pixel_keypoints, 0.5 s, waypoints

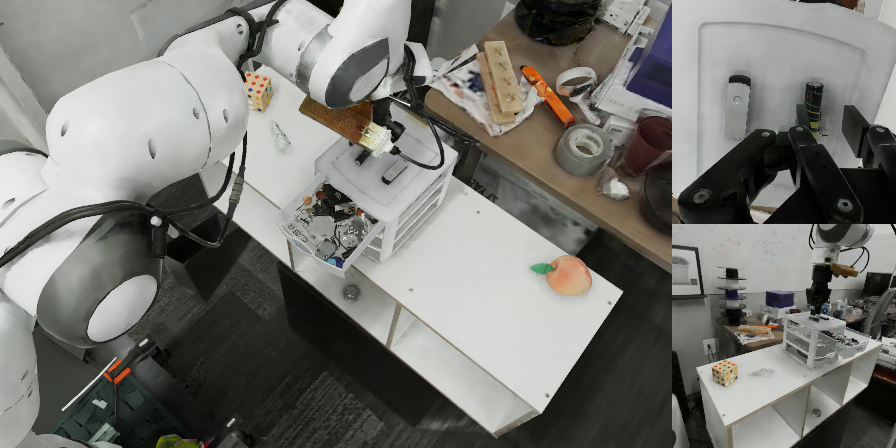R 45 -138 999, -2 45 89, -82 -51 24, 32. Camera 1333, 0 -46 -89

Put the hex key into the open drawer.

R531288485541371486513347487
